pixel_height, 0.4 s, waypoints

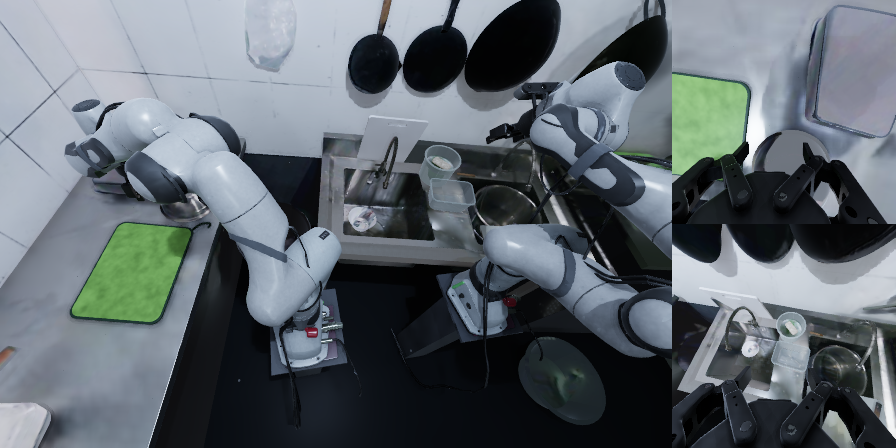R 567 549 711, -7 87 49, 99 -1 15, 88. L -634 849 673, -3 100 0, -9 0 100, 88. Camera 1274, 7 83 55, 100 -8 0

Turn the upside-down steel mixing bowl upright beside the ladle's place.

L150186415500498496500
